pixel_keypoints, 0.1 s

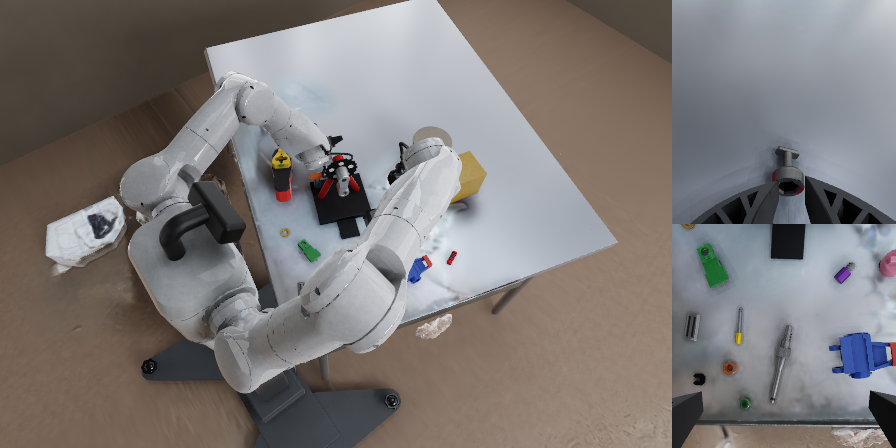R 128 7 998, -17 37 91, 95 -20 25, 89. L -34 -277 1526, 14 -24 96, 91 -34 -22, 24. Camera 1199, 0 -51 -86

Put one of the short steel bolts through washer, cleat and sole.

R573473500534512500577498500 L484385503497377502484386503
